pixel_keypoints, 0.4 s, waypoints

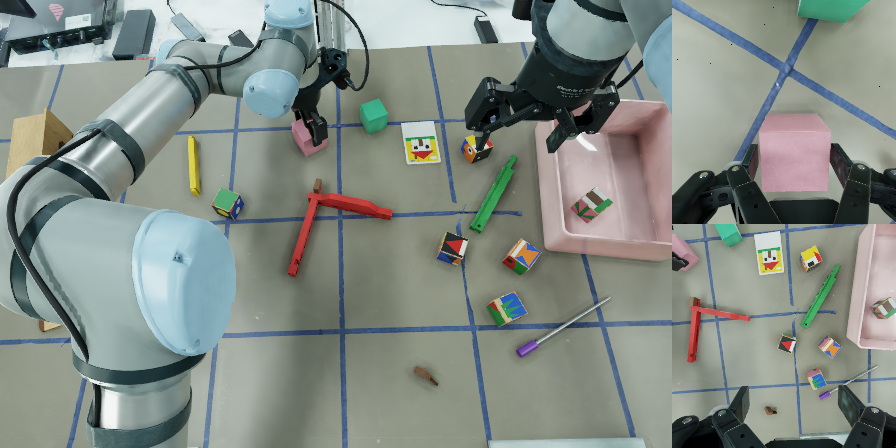R 227 -100 529, 1 41 91, 100 4 -3, 87. L -60 -207 926, 5 41 91, 52 77 -37, 72. Camera 801, -4 -41 -91

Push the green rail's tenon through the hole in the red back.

R722278495650381495704384497 L466299485483376489463336486
